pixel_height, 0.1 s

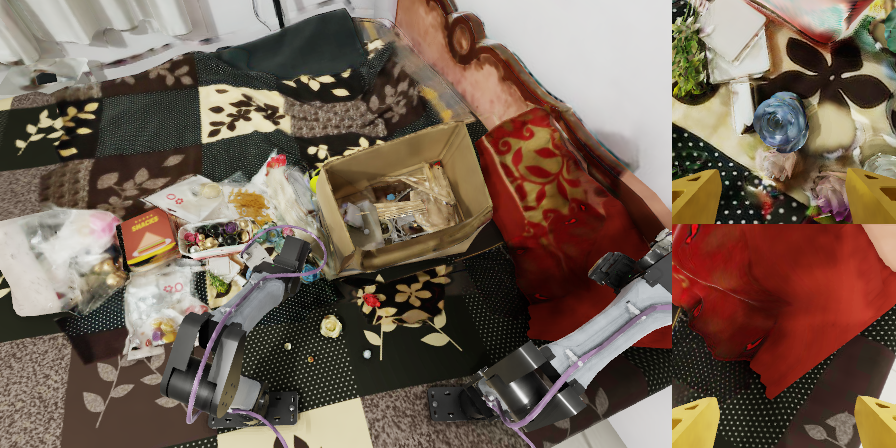R 538 697 288, 35 86 38, 72 1 -69, 69. L -205 903 402, -48 77 43, 67 0 74, 62. Camera 951, -2 85 53, 100 2 0

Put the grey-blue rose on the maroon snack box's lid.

R625284255500500499500 L262277050499502500499
